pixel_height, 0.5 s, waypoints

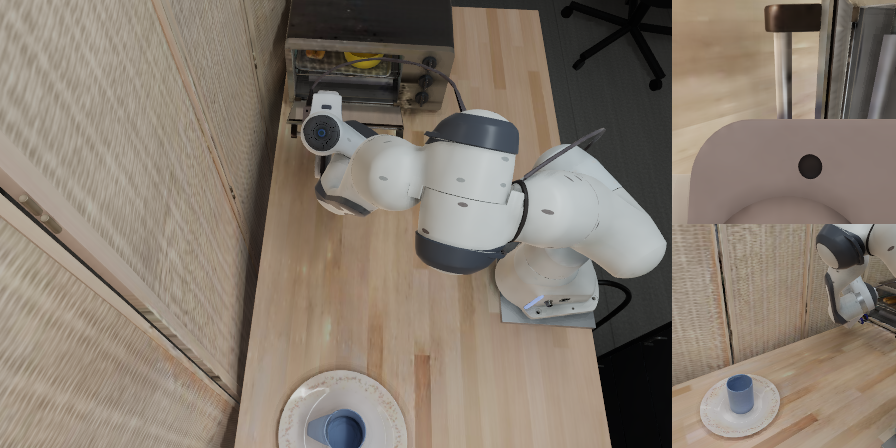R -21 1024 765, 2 81 59, 7 -58 81, 18. Camera 1127, 0 89 45, 100 0 0

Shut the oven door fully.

R330126121498500496498
